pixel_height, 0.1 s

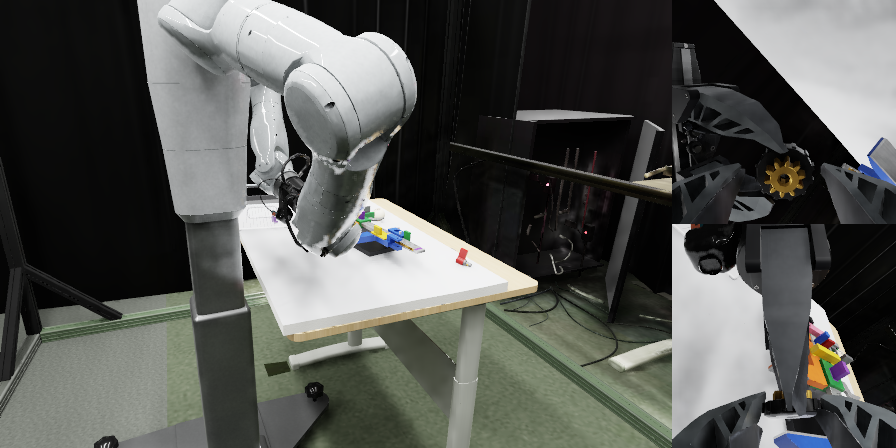R -10 314 932, 0 30 95, 68 -70 22, 34. L -16 313 949, 61 31 -74, 44 64 63, 45. Camera 422, 0 32 95, 100 0 0

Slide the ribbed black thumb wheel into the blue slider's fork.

R331224108500500500466 L327221110500500500501
